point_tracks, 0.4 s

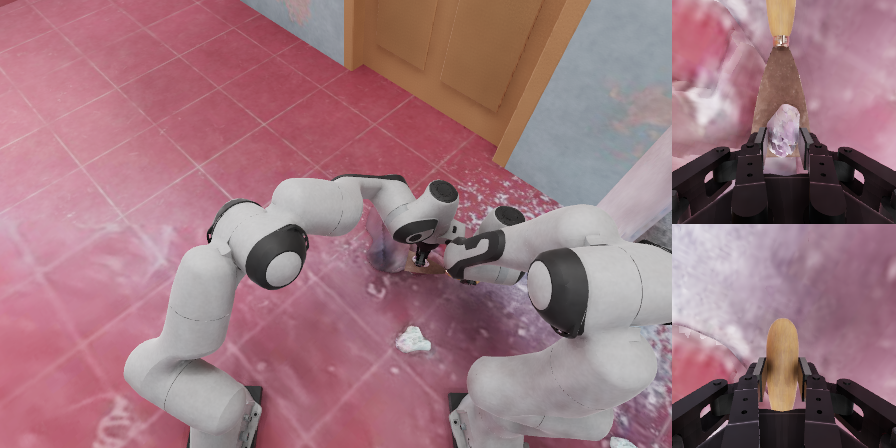R 389 152 1212, -4 52 85, -30 81 -51, 27. L 252 99 1208, 1 54 84, -32 80 -50, 28. Camera 1191, -1 -53 -85
0: (479.5, 256.6, 1.110)
1: (467.0, 267.9, 1.224)
2: (464.8, 281.6, 1.200)
10: (427.6, 236.8, 1.107)
11: (418.7, 264.1, 1.196)
12: (422.1, 250.5, 1.220)

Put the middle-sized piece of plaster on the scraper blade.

0: (479.5, 256.6, 1.110)
1: (466.4, 271.8, 1.217)
2: (465.5, 277.6, 1.207)
10: (426.4, 240.2, 1.124)
11: (418.8, 262.8, 1.220)
12: (420.2, 257.1, 1.230)
